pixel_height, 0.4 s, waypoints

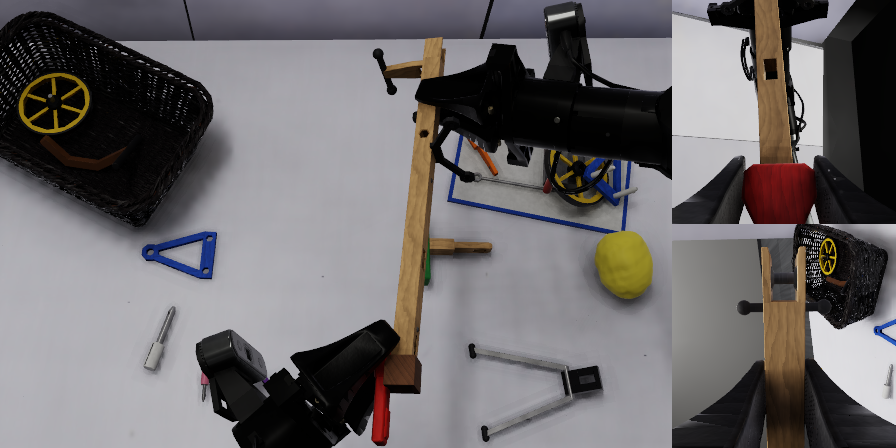R 87 620 394, -89 31 34, 29 95 -11, 18. L 35 607 164, 77 -18 61, -26 -97 3, 35. Camera 931, 0 92 40, 100 0 0

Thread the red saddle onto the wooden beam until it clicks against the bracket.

R432100311500500500482 L384343321495503501465
